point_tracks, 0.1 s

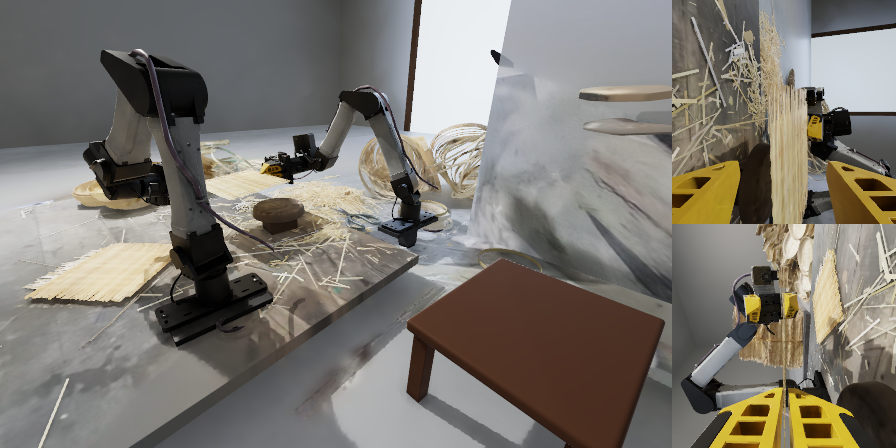R -230 -163 953, -74 32 -60, 4 90 43, 2. L -408 -109 806, 38 -17 91, 17 -96 -24, 52. Camera 458, 0 -92 -40
0: (295.0, 165.8, 1.025)
1: (263.8, 169.9, 0.949)
2: (264.8, 176.6, 0.958)
10: (142.5, 185.8, 0.697)
11: (186.0, 170.3, 0.797)
12: (184.8, 196.8, 0.815)

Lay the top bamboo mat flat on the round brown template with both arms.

0: (295.0, 165.7, 1.025)
1: (263.9, 170.2, 0.949)
2: (264.7, 176.3, 0.958)
10: (143.8, 186.6, 0.699)
11: (186.6, 171.2, 0.800)
12: (185.2, 197.3, 0.817)
